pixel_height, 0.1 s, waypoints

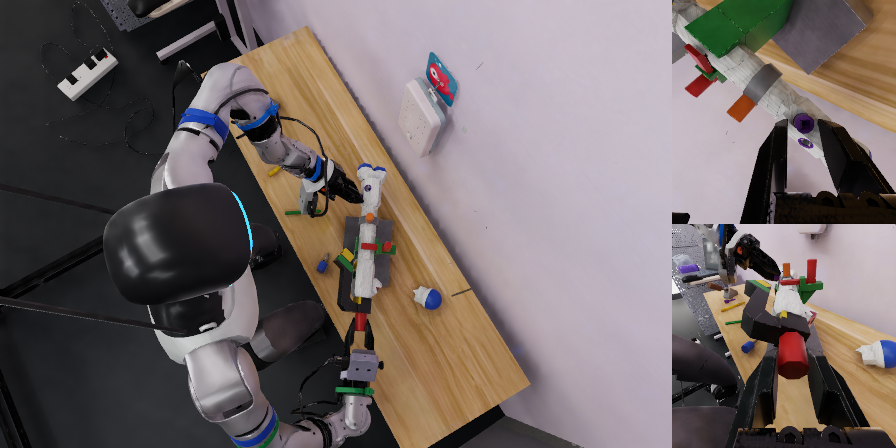R 48 962 69, 8 15 99, 99 7 -9, 22. L 45 948 328, 74 62 -26, -23 59 77, 26. Camera 1067, 0 96 27, 100 0 0

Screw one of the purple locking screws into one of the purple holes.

R359324102499500501478 L358195120500501500490
